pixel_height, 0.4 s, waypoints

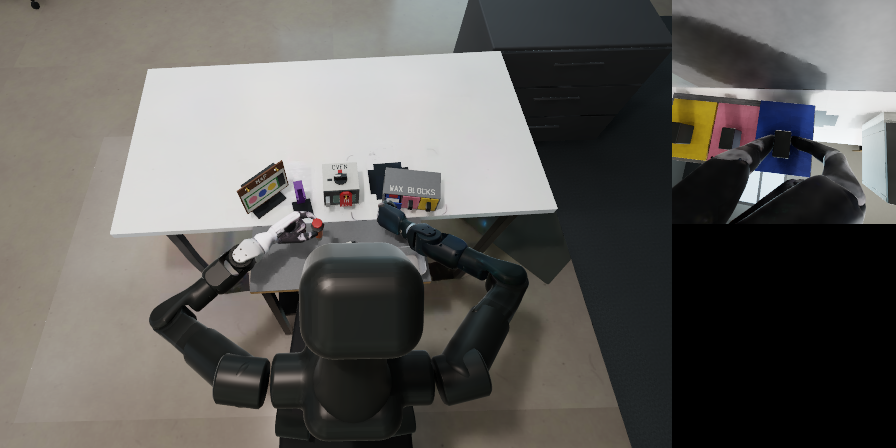R 164 1127 637, 20 57 80, -98 11 17, 14, tips 1 97 166, 0 134 177, -12 94 122, -29 102 125, -46 106 121. L -66 971 494, 96 4 -27, 27 -14 95, 22, tips -2 108 157, -2 156 162, 11 110 106, 31 106 108, 49 108 108. Camera 1174, -1 89 46, 100 1 0

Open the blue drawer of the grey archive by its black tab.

R391224046500500500486i500500500r500500500 L317229203500500500478t500499500i500499500
